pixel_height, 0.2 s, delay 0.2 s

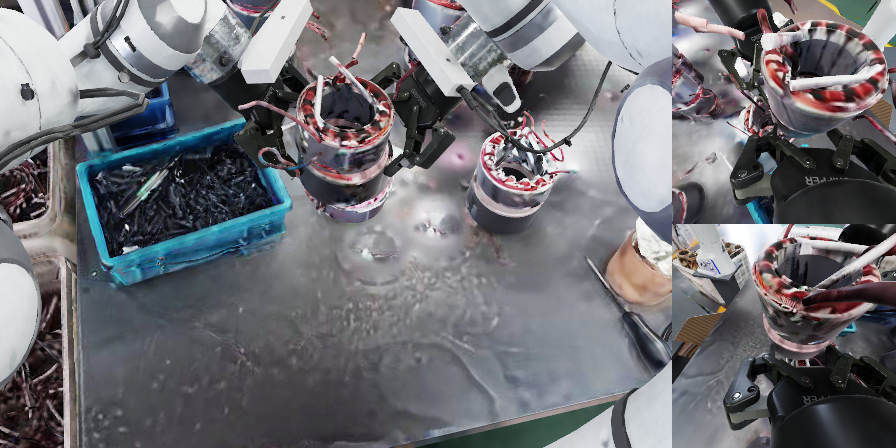R 75 685 545, -66 68 -32, -45 -2 89, 88. L -8 679 539, 62 76 -21, -30 -2 -96, 86. Camera 884, 4 85 52, 100 -4 0

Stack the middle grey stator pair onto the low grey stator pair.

R353108232495503503490 L343110230499501494491
